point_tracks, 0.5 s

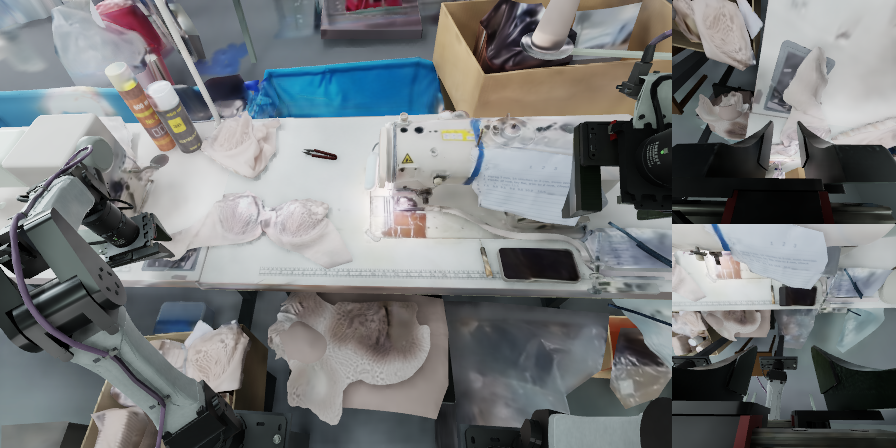R 346 -20 443, 9 11 99, 100 3 -9, 87. L -377 52 764, 5 47 88, -33 -82 46, 38. Camera 700, -9 -54 -84
0: (694.3, 188.9, 0.324)
1: (562.3, 207.1, 0.448)
2: (651.4, 209.4, 0.438)
10: (134.7, 221.7, 0.658)
11: (163.9, 236.4, 0.777)
12: (166.7, 259.0, 0.750)

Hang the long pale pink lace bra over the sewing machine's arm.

10: (138.9, 226.3, 0.669)
11: (167.4, 240.2, 0.789)
12: (170.2, 262.6, 0.762)
